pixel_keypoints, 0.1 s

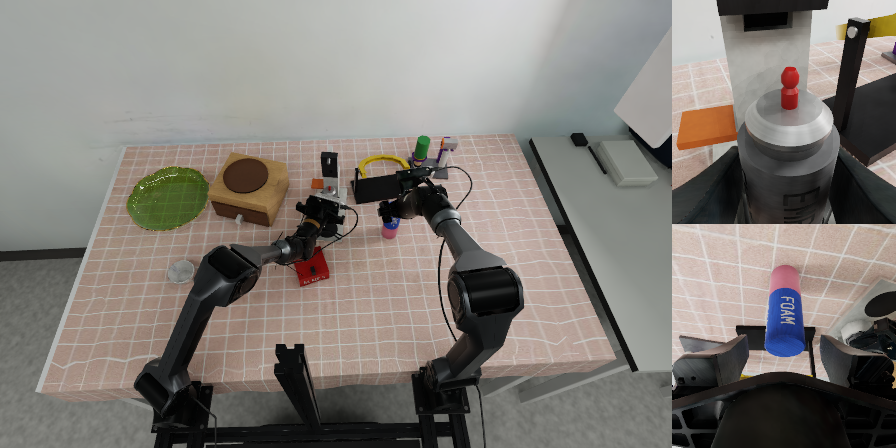R 166 -36 992, -11 8 99, -97 18 -12, 71. L -21 -74 1116, 34 -60 72, 93 30 -19, 46. Camera 950, 0 -55 -83

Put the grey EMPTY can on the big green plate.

R573472524577475522543484521 L478499500501467501485459499
